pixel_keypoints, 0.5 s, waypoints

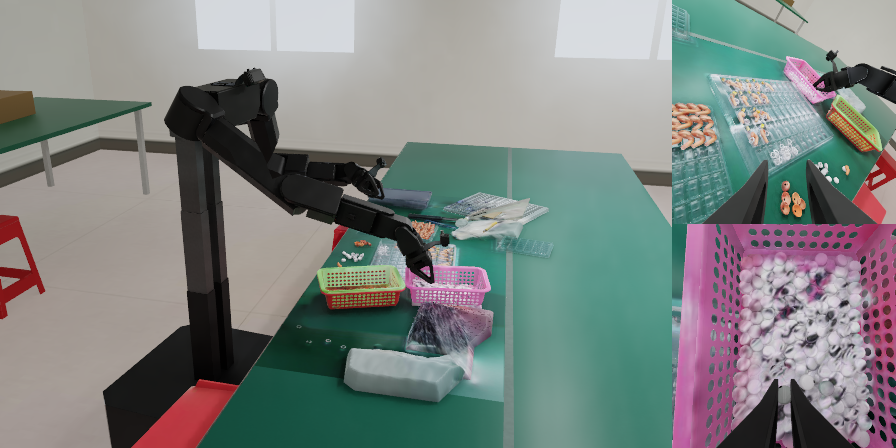R 269 157 1816, 50 83 23, -10 32 -94, 9. L 150 -101 2220, 48 53 -70, -64 -33 -69, 29. Camera 815, 0 -94 -34

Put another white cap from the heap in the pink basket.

R575527500596577498596581503 L525432500538452498548461501
